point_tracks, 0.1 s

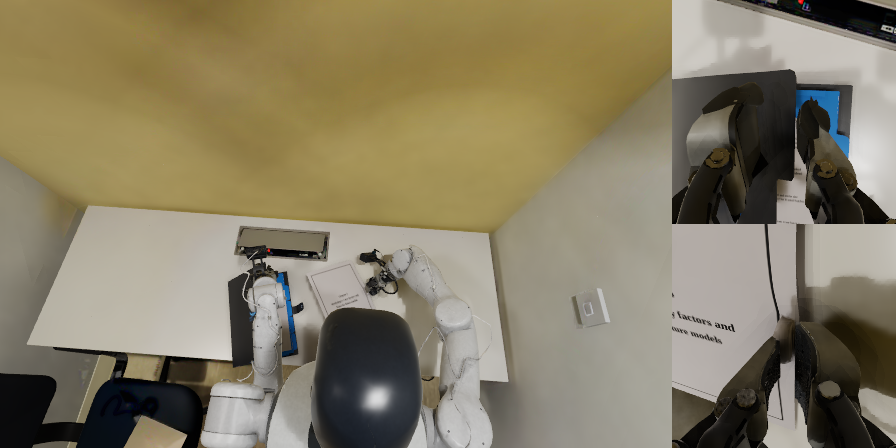R 129 268 1362, -55 57 61, 73 -2 68, 8. L -266 169 1247, -23 -22 95, 97 -15 21, 19. Camera 1362, 0 -43 -90
0: (387.0, 276.1, 1.289)
1: (365.5, 290.7, 1.353)
2: (370.1, 289.6, 1.372)
10: (265.2, 282.2, 1.133)
11: (269.5, 268.7, 1.251)
12: (258.7, 270.6, 1.243)

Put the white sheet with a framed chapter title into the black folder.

0: (389.9, 271.7, 1.250)
1: (368.2, 286.7, 1.316)
2: (371.8, 285.8, 1.331)
10: (265.3, 282.2, 1.133)
11: (269.2, 268.8, 1.251)
12: (259.1, 270.6, 1.243)
